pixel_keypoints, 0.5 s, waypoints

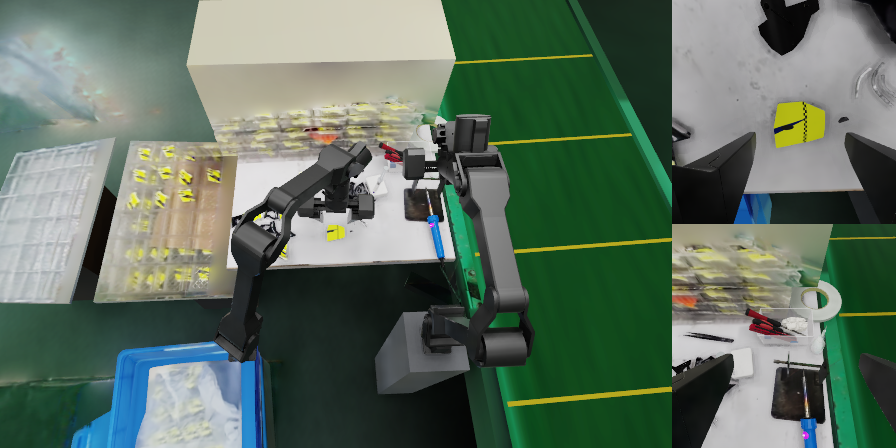R 227 -149 853, -4 -36 93, 100 -5 3, 86. L -2 -10 1015, -3 49 87, 100 3 1, 62. Camera 955, 0 -46 -89

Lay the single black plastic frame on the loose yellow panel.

R620418500578400500627397500 L496413543508467526482440552
